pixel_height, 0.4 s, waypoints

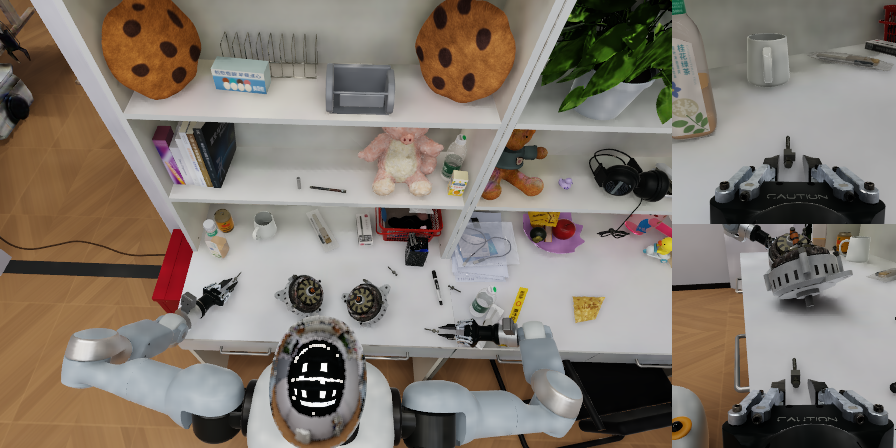R 377 1352 482, -88 43 20, 22 0 98, 25. L -372 1356 671, 47 43 77, 85 0 -52, 26. Camera 1368, 1 82 57, 100 -1 0

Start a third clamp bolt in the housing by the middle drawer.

R436332006500500500501 L235280003500501500501
